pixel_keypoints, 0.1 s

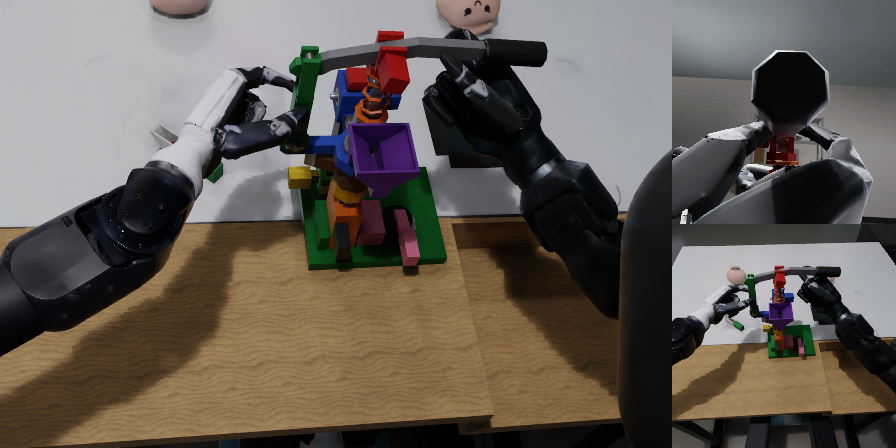R 103 -165 730, -69 -31 -65, -7 -87 48, 9, tips -4 100 166, -3 130 182, -16 93 120, -33 96 122, -55 97 120. L -34 -121 773, 95 -5 31, -19 -87 45, 16, tips 0 114 157, 0 155 167, 8 104 106, 27 105 107, 46 109 110. Camera 849, 13 -54 -83

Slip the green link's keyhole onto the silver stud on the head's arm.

R678315497611251497608223493t500500500i500499500 L347318500463282507474356492t500495502i500511501
